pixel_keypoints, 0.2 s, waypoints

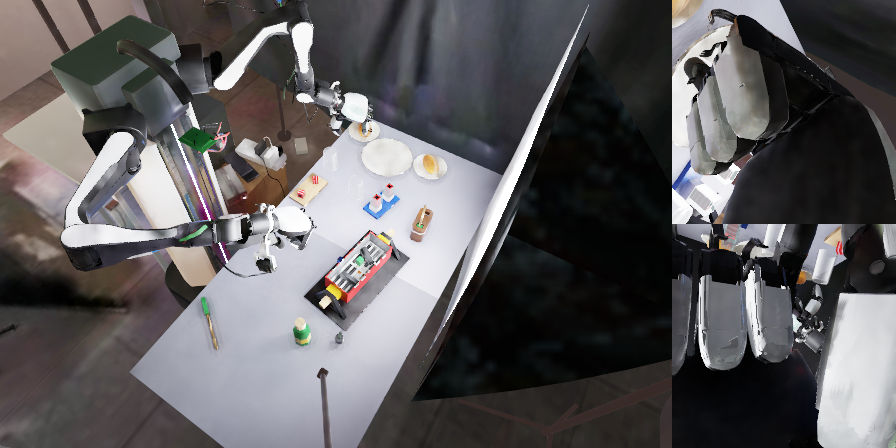R -134 47 1188, -21 21 95, -88 38 -28, 20, tips 33 93 71, 35 46 76, 22 74 4, 40 70 -7, 51 71 -24. L 56 -336 1537, 1 82 58, 100 1 -2, 72, tips 31 -116 86, 33 -18 89, 20 -70 21, 33 -71 6, 48 -69 -7. Camera 1161, 0 -56 -83

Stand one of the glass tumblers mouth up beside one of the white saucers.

R458513500460521501445531499t500499500i500502499 L503320509517372495489371494i500500500
